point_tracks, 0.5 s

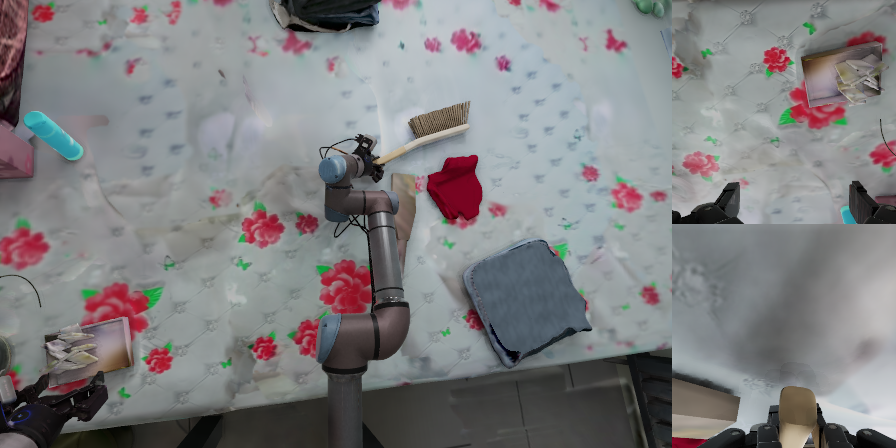R 149 -214 1335, 53 -20 82, -53 -84 14, 27. L -483 283 708, -14 -25 96, -99 0 -15, 88. Camera 1242, 14 -25 -96
0: (362.2, 165.1, 1.237)
1: (382.4, 168.1, 1.332)
2: (375.0, 157.1, 1.338)
10: (34.7, 425.5, 0.593)
11: (42.3, 378.5, 0.700)
12: (105.8, 375.3, 0.716)

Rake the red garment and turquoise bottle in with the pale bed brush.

0: (358.4, 165.7, 1.252)
1: (381.8, 169.7, 1.344)
2: (366.6, 151.1, 1.354)
